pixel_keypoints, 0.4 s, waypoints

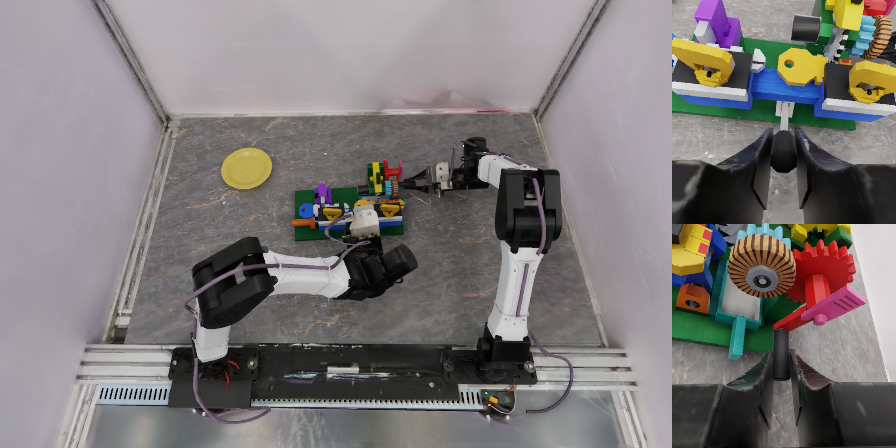R 192 -106 1078, -96 5 26, -6 -100 -2, 15. L 62 26 974, -8 -67 74, 98 -17 -5, 20. Camera 962, -3 -48 -88

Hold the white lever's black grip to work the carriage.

R619435500572446500572435500 L521582510519527515511528513
